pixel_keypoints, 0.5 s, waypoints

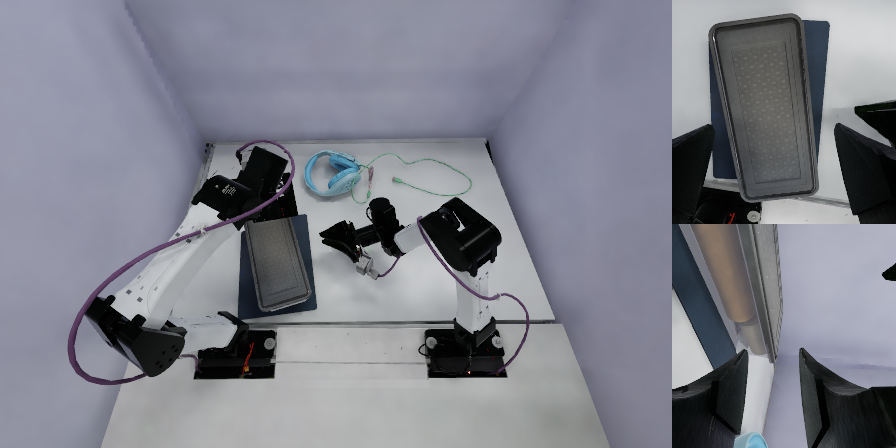R -31 46 846, -94 33 -6, -13 -51 -85, 40. L -173 -34 717, -13 -16 98, 98 -17 11, 96. Camera 846, 0 -51 -86

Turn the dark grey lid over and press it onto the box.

done
